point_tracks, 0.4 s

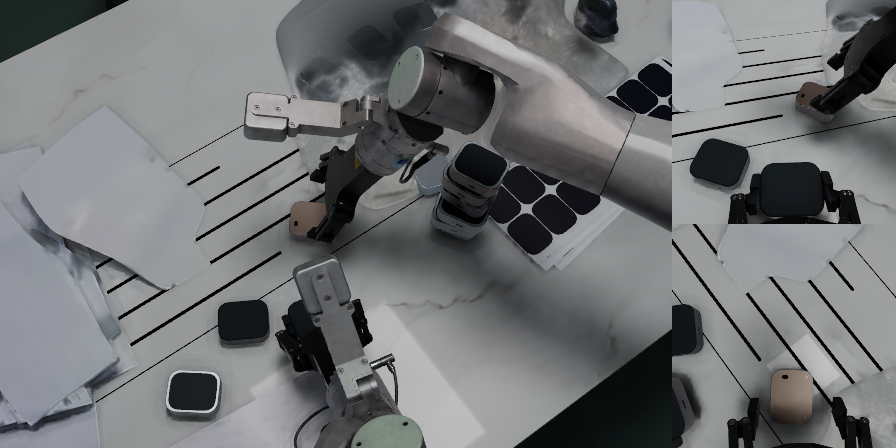R -19 -25 911, -46 38 80, 3 -90 44, 69. L -21 104 862, -28 -41 87, 92 -37 13, 58. Camera 864, 0 -44 -90
0: (370.8, 157.5, 0.814)
1: (318.5, 237.3, 0.891)
2: (321.7, 170.3, 0.930)
10: (349.3, 380.3, 0.758)
11: (349.0, 303.7, 0.867)
12: (284.6, 330.4, 0.857)

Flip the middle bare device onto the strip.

0: (369.8, 158.4, 0.814)
1: (317.7, 238.7, 0.891)
2: (320.8, 170.9, 0.931)
10: (353.5, 379.0, 0.766)
11: (333.1, 311.8, 0.873)
12: (303.2, 324.0, 0.867)
